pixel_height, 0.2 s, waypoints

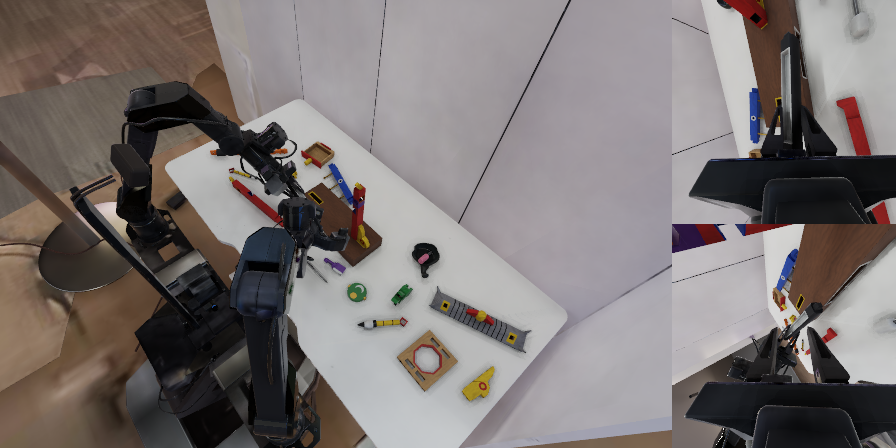R -57 746 545, 18 52 83, -31 83 -45, 41. L -110 794 654, 64 75 -19, -75 54 -39, 25. Camera 900, 0 82 57, 100 0 0

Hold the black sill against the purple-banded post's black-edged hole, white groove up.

R309212152495510513501 L298194106500500500475
